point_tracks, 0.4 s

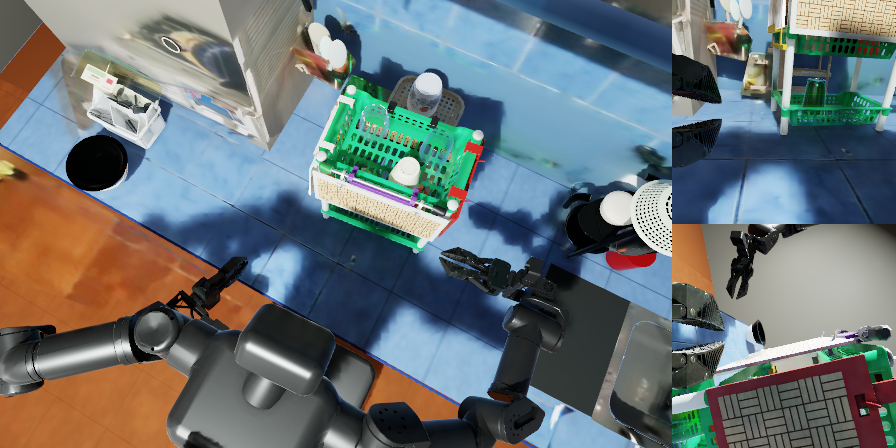R 278 86 1154, -93 -36 11, 37 -80 47, 13. L -265 107 1282, 62 -59 52, -14 57 81, 18. Camera 1435, 0 -27 -96
0: (488.1, 274.5, 1.141)
1: (441.8, 262.5, 1.146)
2: (445.1, 251.9, 1.162)
10: (212.1, 288.8, 1.220)
11: (244.0, 264.3, 1.298)
12: (243.7, 257.7, 1.267)

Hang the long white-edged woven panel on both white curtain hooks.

0: (493.7, 275.5, 1.138)
1: (447.3, 263.4, 1.143)
2: (450.6, 252.4, 1.159)
10: (212.2, 288.7, 1.220)
11: (244.1, 264.3, 1.298)
12: (243.7, 257.6, 1.267)
